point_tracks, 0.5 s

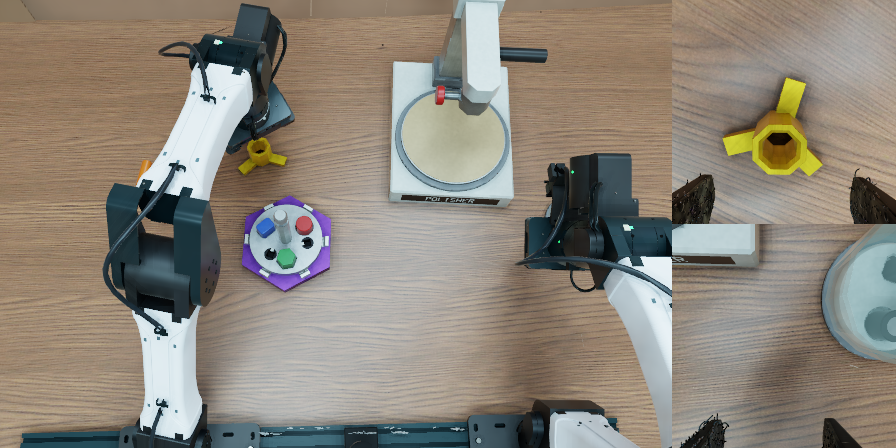R 299 28 818, 3 3 100, 100 3 -3, 42. L -128 -147 911, -6 16 99, 87 -48 13, 61. Camera 903, 1 -33 -94
0: (580.3, 244.2, 0.698)
1: (525.0, 242.9, 0.819)
2: (568.8, 244.0, 0.817)
10: (247.9, 103.3, 0.793)
11: (277.6, 119.5, 0.917)
12: (232.2, 143.2, 0.906)

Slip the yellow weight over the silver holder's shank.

0: (580.3, 244.1, 0.698)
1: (524.9, 242.9, 0.819)
2: (568.8, 244.1, 0.817)
10: (252.7, 110.5, 0.810)
11: (279.9, 127.8, 0.934)
12: (234.0, 149.9, 0.921)
